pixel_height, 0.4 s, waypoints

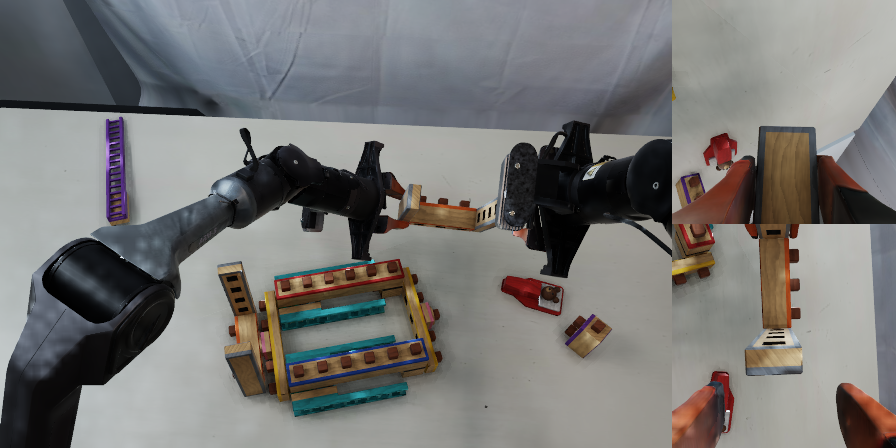R 227 507 365, -19 85 50, 18 -47 87, 56. L 93 635 447, 73 65 24, 12 -46 88, 31. Camera 758, 0 83 55, 100 0 0

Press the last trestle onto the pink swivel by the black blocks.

R515207231500492498501 L400210123499500500469
